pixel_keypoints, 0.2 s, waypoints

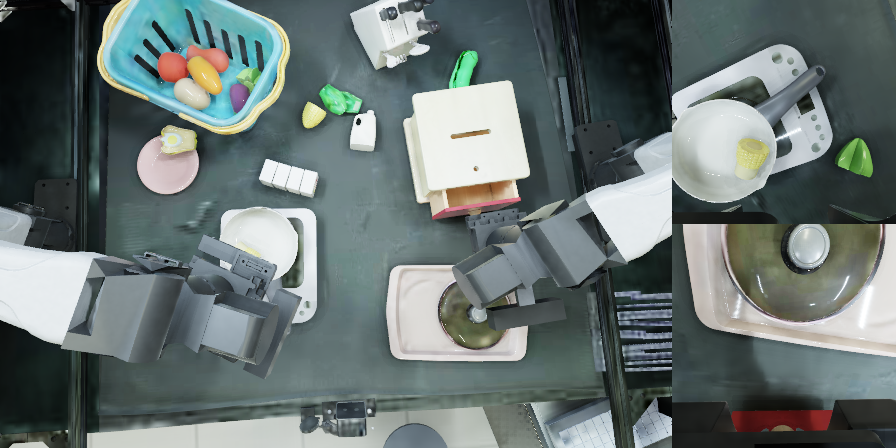R 220 -7 665, -1 6 100, -99 16 -2, 23. L -173 78 588, 11 9 99, -39 92 -4, 74. Camera 721, -1 -13 -99

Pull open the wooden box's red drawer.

R680544486659540488634545489 L310670559354704541360605552
